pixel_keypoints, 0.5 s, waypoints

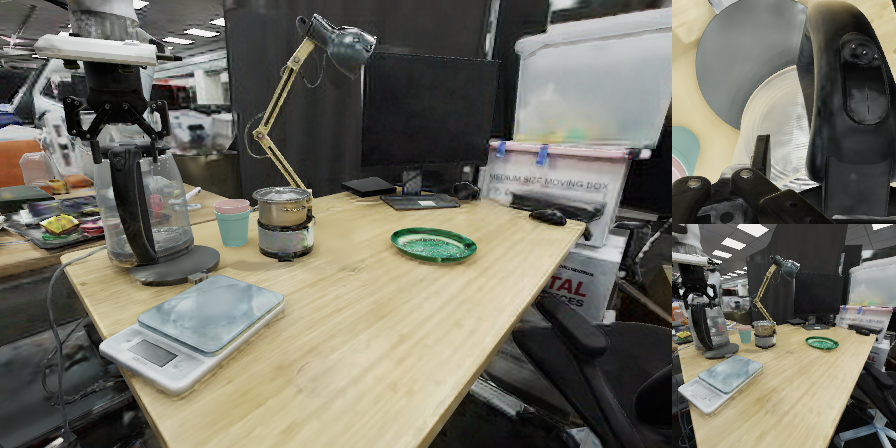R -358 -107 567, -3 95 31, -94 8 -33, 82. Camera 293, 2 -95 -32

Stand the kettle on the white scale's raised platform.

R281308502315418492273420516
